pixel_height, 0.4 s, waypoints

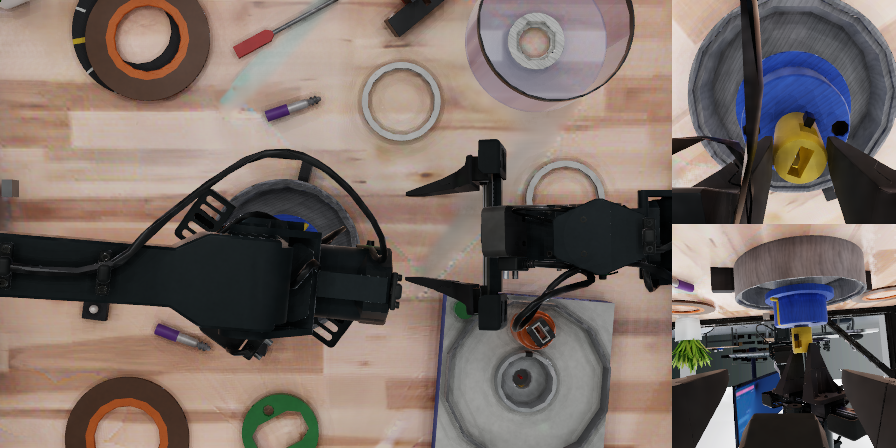R 84 727 -11, -94 35 -1, -1 -7 -100, 79. L -58 739 -38, 0 100 0, -80 0 59, 28. Camera 856, 0 100 0, 100 0 0

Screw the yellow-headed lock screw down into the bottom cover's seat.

R418236129500500500501 L278260114502603500472
